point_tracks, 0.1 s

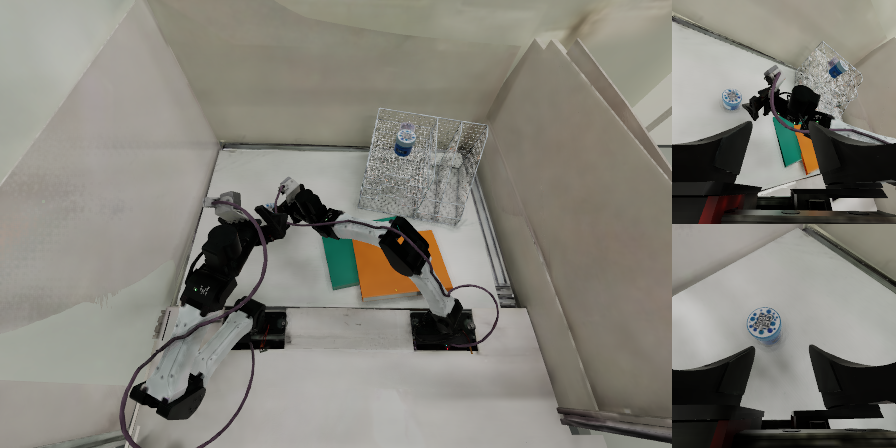R -179 -57 1019, -72 -34 60, 63 -67 38, 87. L -180 -15 757, 23 -72 65, 87 -15 -47, 88. Camera 966, 1 -49 -87
0: (308.6, 219.2, 0.946)
1: (276.2, 218.3, 0.999)
2: (296.8, 199.0, 1.039)
10: (250.3, 253.5, 0.678)
11: (285.1, 215.1, 0.731)
12: (254.9, 221.6, 0.783)

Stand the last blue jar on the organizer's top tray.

0: (302.4, 221.2, 0.955)
1: (268.9, 222.0, 0.998)
2: (288.0, 201.1, 1.042)
10: (250.3, 253.5, 0.678)
11: (285.1, 215.0, 0.731)
12: (254.9, 221.6, 0.783)
